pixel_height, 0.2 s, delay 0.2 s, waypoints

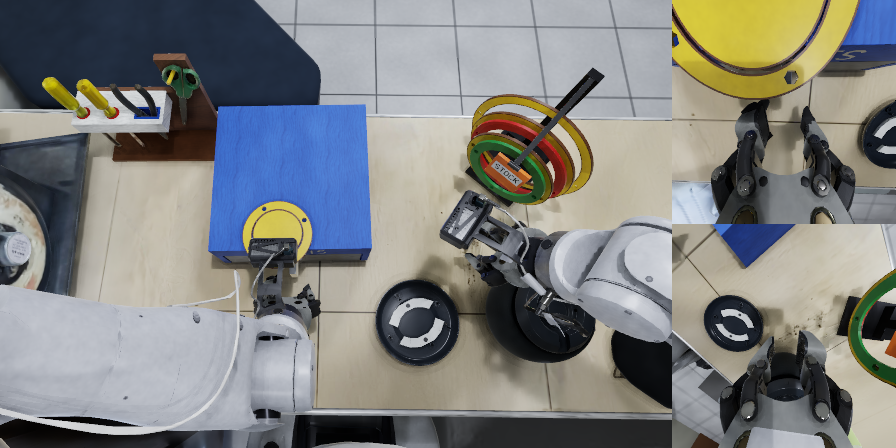R 216 600 132, -31 90 31, 57 -8 82, 30. L -75 695 78, -1 88 48, 100 0 2, 40. Camera 753, 0 96 28, 100 0 0

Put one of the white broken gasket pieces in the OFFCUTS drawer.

R443280093486419469499 L292291059500500500501
